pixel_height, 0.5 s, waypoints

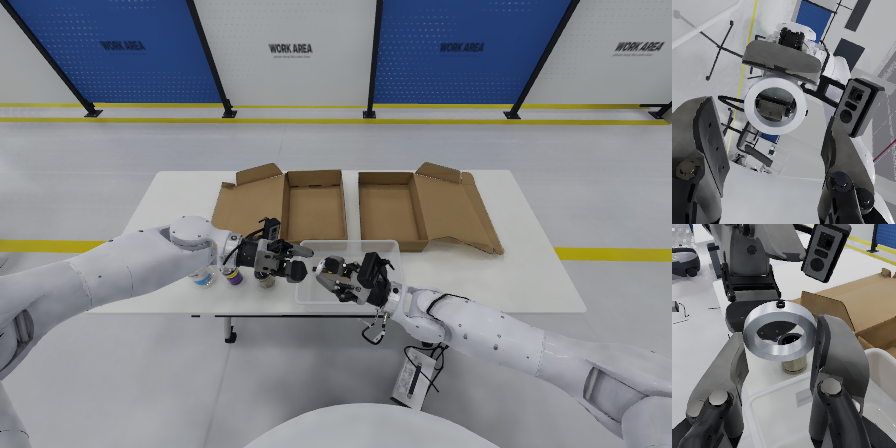R -33 553 272, -93 -12 36, 35 9 93, 41. L -72 543 286, 96 28 -3, 28 -93 26, 61. Camera 772, -1 81 59, 100 1 0

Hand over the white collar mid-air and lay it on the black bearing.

R324270219500500500459 L317268224500501500499
